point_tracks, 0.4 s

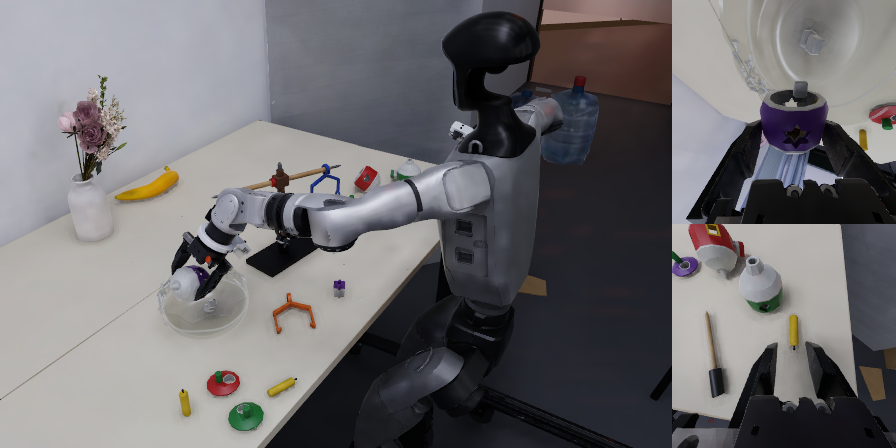R 293 -142 1521, -66 44 61, 42 -45 78, 31. L -252 102 1006, -56 75 33, 68 65 -34, 60. Camera 718, 0 -85 -52
0: (486.7, 144.7, 1.448)
1: (446.4, 172.9, 1.501)
2: (451.7, 165.4, 1.541)
10: (224.3, 230.6, 0.966)
11: (203.3, 299.5, 0.993)
12: (175.7, 267.3, 1.020)

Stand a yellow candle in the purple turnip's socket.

0: (488.7, 143.1, 1.449)
1: (448.9, 171.6, 1.505)
2: (454.3, 163.8, 1.544)
10: (229.1, 228.6, 0.982)
11: (191.5, 292.1, 0.986)
12: (175.9, 265.4, 1.020)
